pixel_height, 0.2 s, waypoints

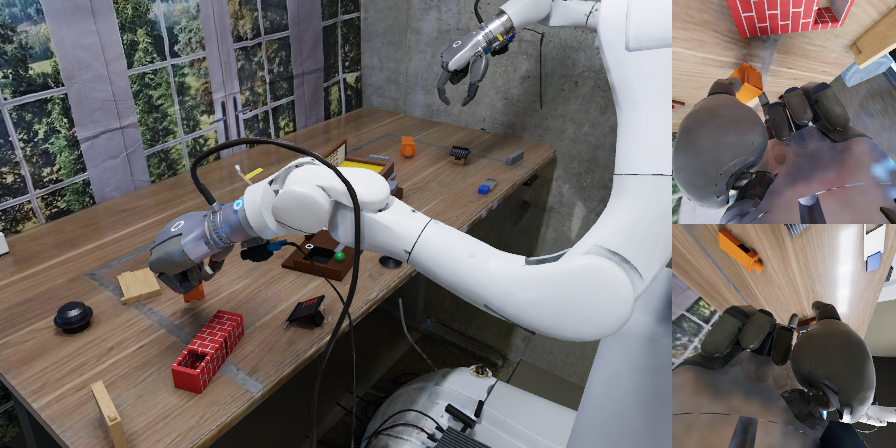R 299 351 1289, 0 100 -1, 96 0 -28, 27, tips -69 -141 229, -66 -177 228, -38 -144 129, -10 -143 128, 2 -156 117. L -224 462 674, -8 97 25, -95 0 -31, 30, tips -64 144 222, -64 185 223, -30 148 125, -9 148 127, 6 160 114. Camera 550, 0 48 88, 100 0 0

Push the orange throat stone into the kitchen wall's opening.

R456102199500500500502t500500500i500501500m500500500 L192278090500500500486
